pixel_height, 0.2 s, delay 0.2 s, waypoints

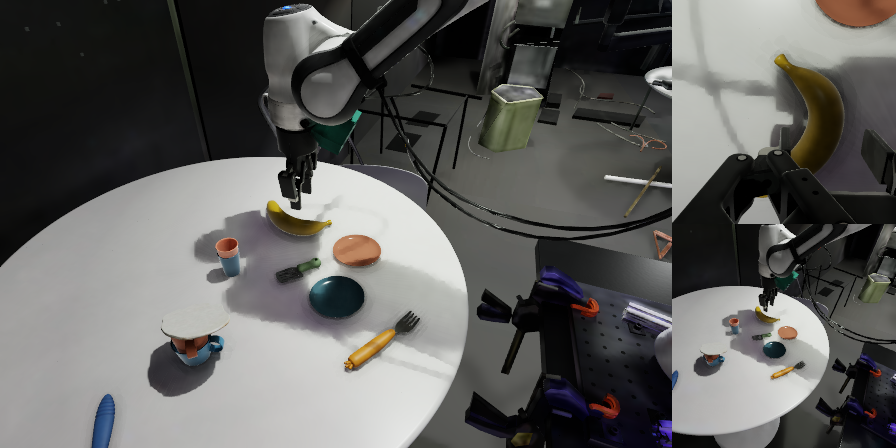R -71 442 671, 0 100 4, -31 4 -95, 57. Camera 533, 0 60 80, 100 0 0

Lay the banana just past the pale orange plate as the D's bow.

R295200084495500500499
